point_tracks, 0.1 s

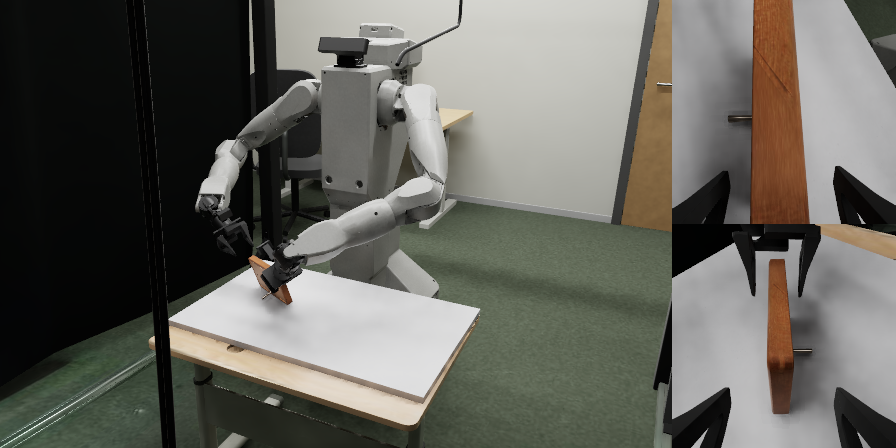R -303 78 1938, 62 62 -48, -79 49 -37, 63. L -174 172 1822, -20 38 90, 77 -51 39, 64. Camera 871, 0 -94 -34
0: (223.2, 224.9, 1.995)
1: (253.5, 241.6, 1.953)
2: (231.7, 254.6, 1.922)
10: (283.8, 267.8, 1.714)
11: (290.0, 272.8, 1.838)
12: (267.8, 287.9, 1.806)

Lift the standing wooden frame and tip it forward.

0: (223.6, 224.6, 2.000)
1: (254.2, 240.9, 1.959)
2: (232.3, 254.3, 1.927)
10: (284.0, 266.8, 1.712)
11: (289.9, 272.5, 1.836)
12: (267.5, 287.5, 1.802)
